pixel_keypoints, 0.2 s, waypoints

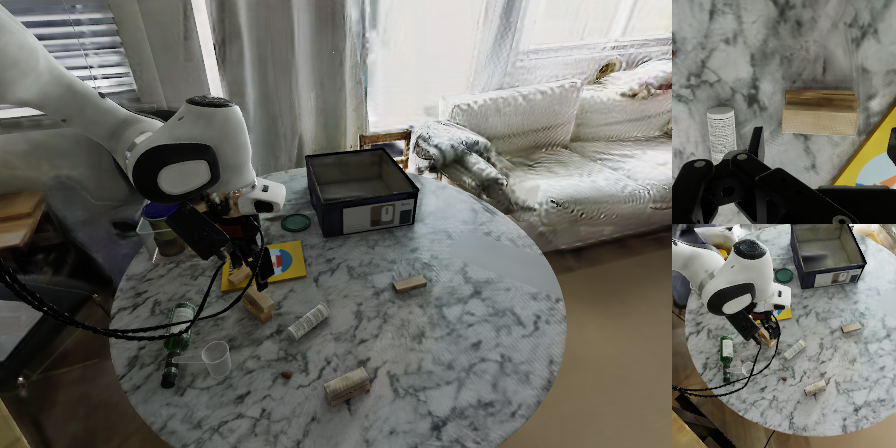R -169 106 720, 1 83 56, -69 -40 61, 89. Camera 602, -2 -82 -57

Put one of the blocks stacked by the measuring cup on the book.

R411510524434602523407562523
